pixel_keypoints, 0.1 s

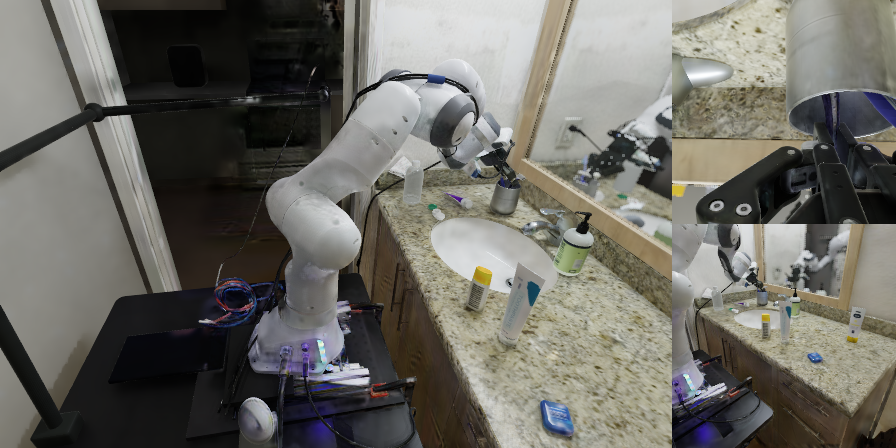R 604 -145 1209, 70 62 36, -1 -49 87, 11. Camera 625, 0 -86 -52

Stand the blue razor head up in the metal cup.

R656404500676442505673437497
